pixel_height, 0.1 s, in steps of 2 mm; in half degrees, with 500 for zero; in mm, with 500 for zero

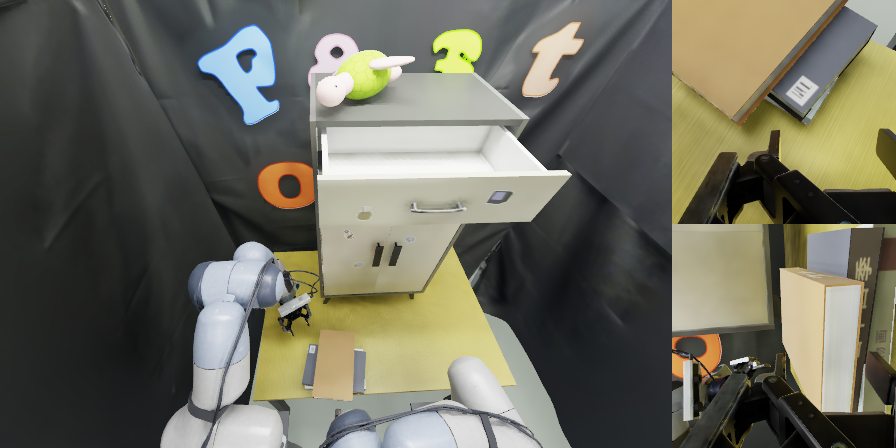R 19 1183 127, 6 17 98, -2 98 -17, 64. L -147 1158 429, 33 79 -52, -84 -1 -55, 74. Camera 1309, 1 73 68, 100 -1 0

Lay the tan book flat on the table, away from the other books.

R332408046515502497500 L301330076500500500499
